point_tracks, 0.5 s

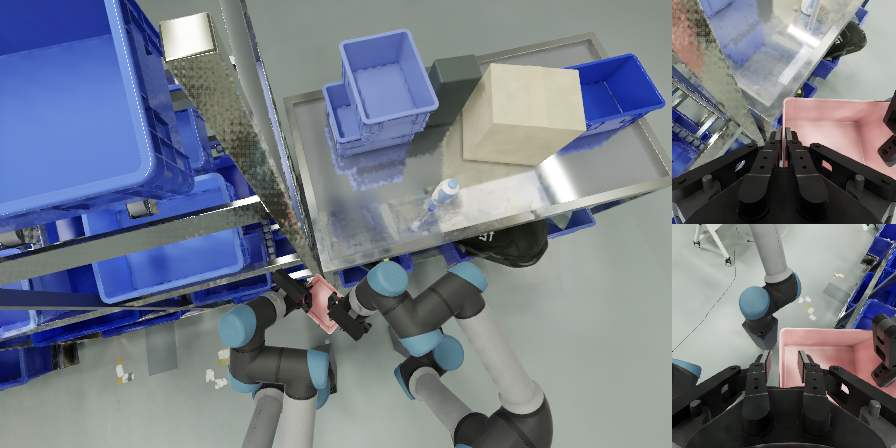R 9 270 851, -36 55 75, -75 -65 12, 32. L -85 181 893, 43 -12 89, 74 61 -28, 3. Camera 1106, 0 -27 -96
0: (356.9, 306.0, 0.761)
1: (346.2, 327.8, 0.848)
2: (332.1, 314.8, 0.855)
10: (282.4, 300.5, 0.786)
11: (309.5, 289.0, 0.890)
12: (303.8, 283.7, 0.896)

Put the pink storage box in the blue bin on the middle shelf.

0: (377.8, 297.7, 0.709)
1: (364.3, 321.8, 0.796)
2: (349.2, 308.0, 0.802)
10: (276.2, 303.6, 0.790)
11: (303.3, 291.0, 0.895)
12: (298.4, 286.5, 0.900)
